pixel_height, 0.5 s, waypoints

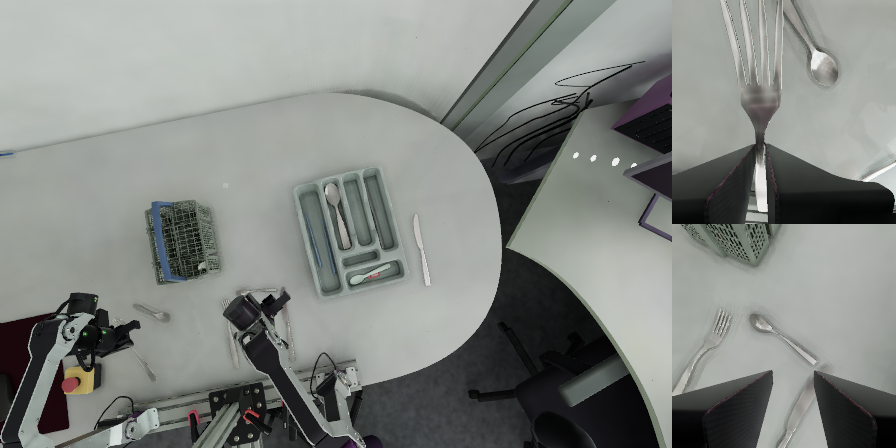R -198 955 -123, -21 95 23, 76 1 65, 31. L -574 990 -236, 18 93 -31, 86 0 51, 4. Camera 1094, 0 99 10, 100 0 0

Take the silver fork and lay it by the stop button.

R294280128498519497501 L121354077494533498496
